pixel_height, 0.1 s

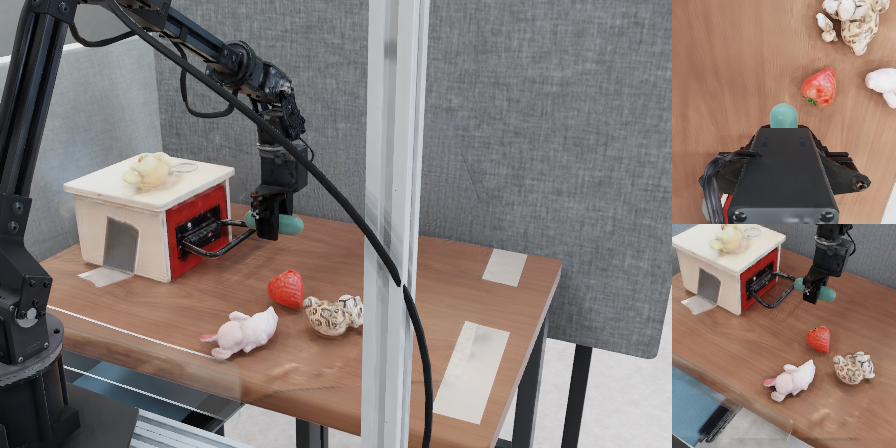R -71 323 793, -1 100 -1, -39 -1 -92, 22. Camera 402, 0 38 93, 100 0 0

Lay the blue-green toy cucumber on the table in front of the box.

R235234082501501499487
